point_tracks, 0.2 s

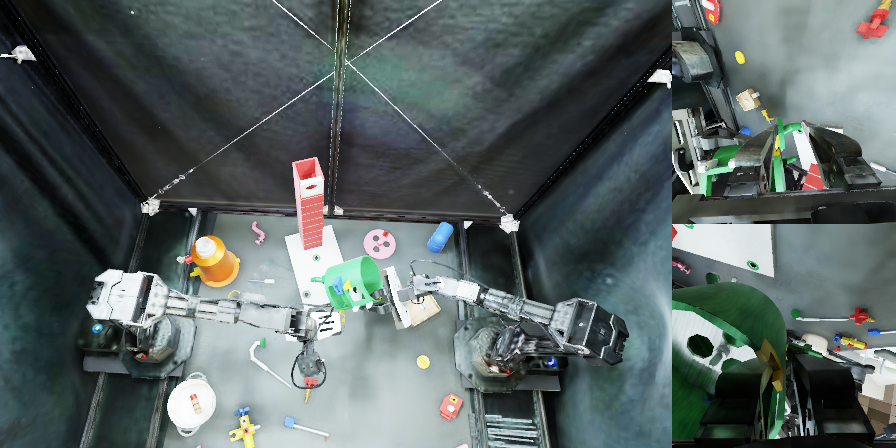R 69 209 1070, -82 30 48, 28 95 -11, 3. L -4 267 1063, 48 32 82, -87 26 41, 35. Camera 1226, 4 -44 -90
0: (404.5, 295.0, 1.012)
1: (361.3, 300.7, 1.071)
2: (363.9, 309.5, 1.068)
10: (309.6, 322.0, 0.965)
11: (325.2, 329.9, 1.074)
12: (343.8, 326.4, 1.052)

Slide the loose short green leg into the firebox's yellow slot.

0: (404.5, 295.1, 1.012)
1: (361.5, 301.3, 1.071)
2: (363.7, 308.9, 1.069)
10: (309.0, 319.6, 0.964)
11: (330.7, 326.6, 1.066)
12: (337.5, 325.2, 1.058)
